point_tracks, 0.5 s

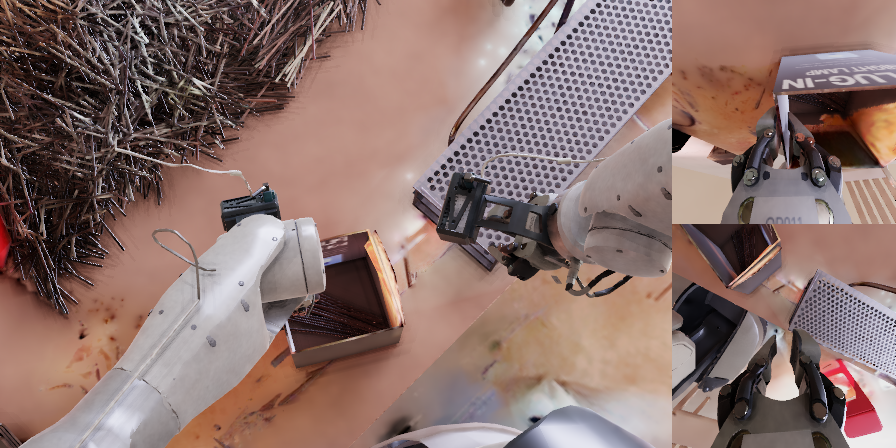R 182 20 1215, -38 11 92, 30 -92 24, 18. L -65 100 1324, 0 25 97, 98 -21 5, 3. Camera 1383, 0 -25 -97
0: (562.2, 230.0, 1.105)
1: (495.7, 257.5, 1.211)
2: (504.8, 226.0, 1.220)
10: (277.2, 287.9, 1.208)
11: (291.8, 304.7, 1.325)
12: (272.8, 308.8, 1.323)

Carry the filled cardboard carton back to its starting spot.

0: (561.9, 230.0, 1.105)
1: (495.6, 258.0, 1.211)
2: (504.8, 225.8, 1.220)
10: (274.3, 283.4, 1.182)
11: (288.2, 301.3, 1.299)
12: (271.3, 305.0, 1.298)
